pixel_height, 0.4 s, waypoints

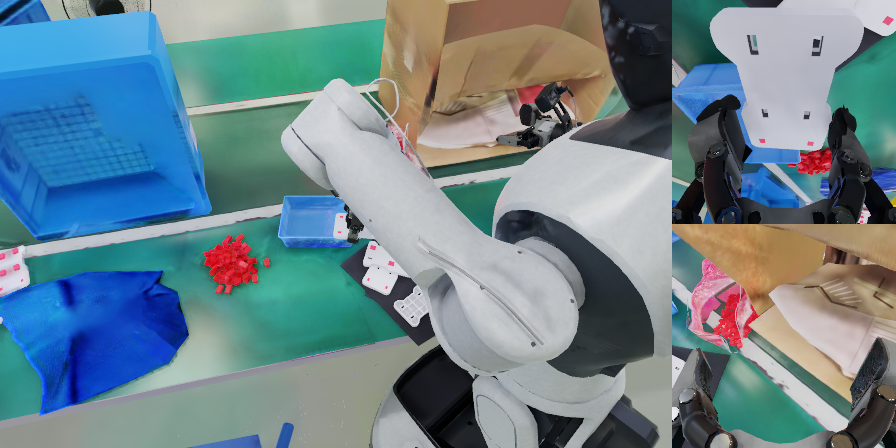R 420 761 860, -77 24 59, 61 1 79, 120. L 44 878 636, -11 99 4, -11 3 -99, 71. Camera 976, 0 81 59, 100 0 0

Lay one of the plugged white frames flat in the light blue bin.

L333216097499494500474
